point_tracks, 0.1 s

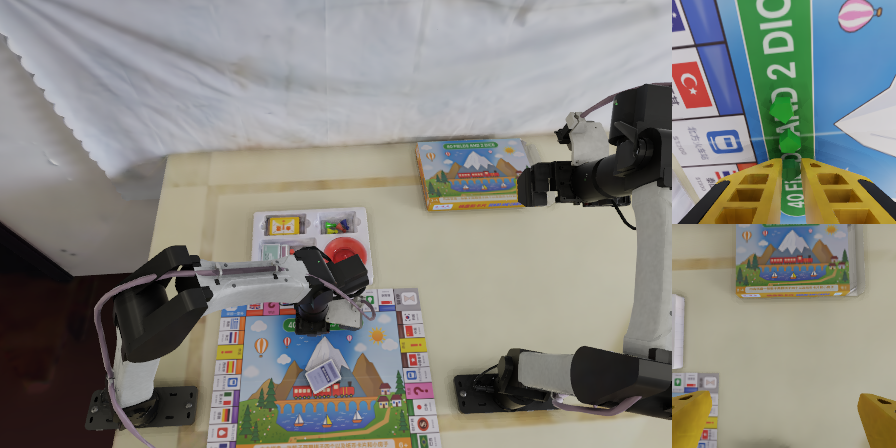R 367 -56 681, -3 5 100, 100 -3 3, 94. L -48 208 872, -5 51 86, -4 86 -51, 10. Camera 874, 0 -51 -86
0: (606.1, 178.6, 0.562)
1: (523.0, 191.3, 0.680)
2: (590.5, 189.6, 0.683)
10: (313.4, 302.3, 0.769)
11: (313.0, 328.5, 0.864)
12: (313.9, 314.6, 0.880)

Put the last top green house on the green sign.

0: (606.2, 178.6, 0.562)
1: (523.0, 191.2, 0.680)
2: (590.5, 189.5, 0.683)
10: (313.4, 302.3, 0.769)
11: (312.8, 331.7, 0.861)
12: (314.1, 311.5, 0.883)
